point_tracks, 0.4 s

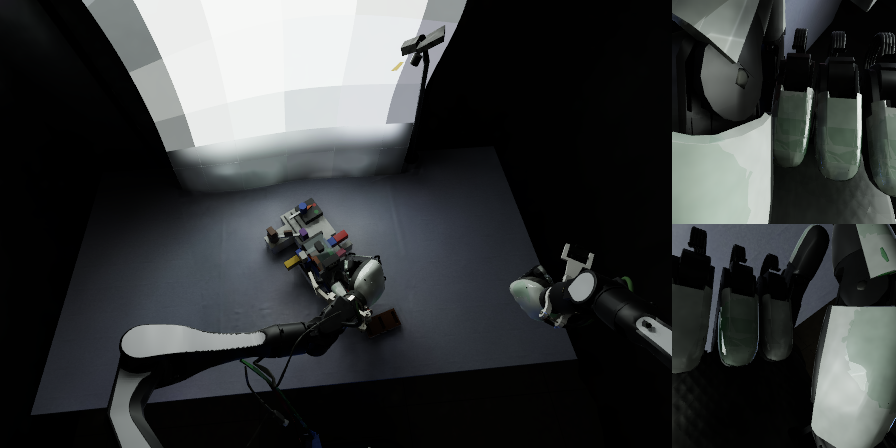R 502 132 804, 82 41 40, 52 -27 -81, 9, tips 51 91 63, 56 59 68, 21 75 0, 32 74 -16, 44 72 -32. L 17 119 909, -20 17 96, 82 -51 26, 4, tips 37 -87 64, 38 -60 70, 15 -76 5, 31 -74 -7, 46 -73 -20. Camera 953, 0 -45 -89
0: (534.6, 265.3, 0.757)
1: (562.0, 286.4, 0.816)
2: (575.8, 284.5, 0.792)
3: (0.051, 0.091, 0.063)
4: (0.056, 0.059, 0.068)
5: (0.021, 0.075, 0.000)
6: (0.032, 0.074, -0.016)
7: (0.044, 0.072, -0.032)
10: (355.6, 270.7, 0.793)
11: (347.1, 270.3, 0.912)
12: (339.0, 275.7, 0.906)
13: (0.037, -0.087, 0.064)
14: (0.038, -0.060, 0.070)
15: (0.015, -0.076, 0.005)
16: (0.031, -0.074, -0.007)
17: (0.046, -0.073, -0.020)

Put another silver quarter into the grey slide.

0: (535.7, 264.8, 0.756)
1: (563.8, 285.8, 0.814)
2: (576.8, 284.0, 0.792)
10: (355.8, 271.8, 0.796)
11: (346.7, 271.2, 0.915)
12: (340.0, 275.6, 0.910)
15: (0.016, -0.076, 0.005)
